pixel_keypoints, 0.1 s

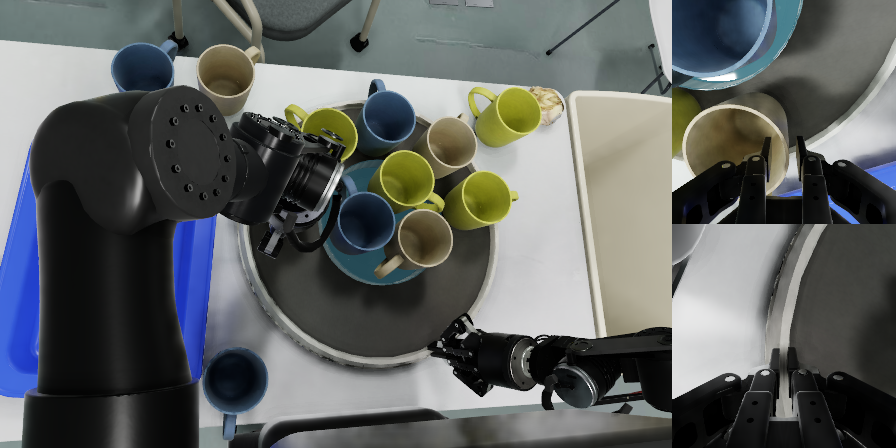R 165 203 879, -55 8 83, -34 -93 -14, 9. L -78 -7 789, -21 16 97, -42 88 -23, 25. Camera 874, 24 -21 -95

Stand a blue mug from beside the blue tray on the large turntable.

R660700500604696500598676500 L460463465440512469456467471
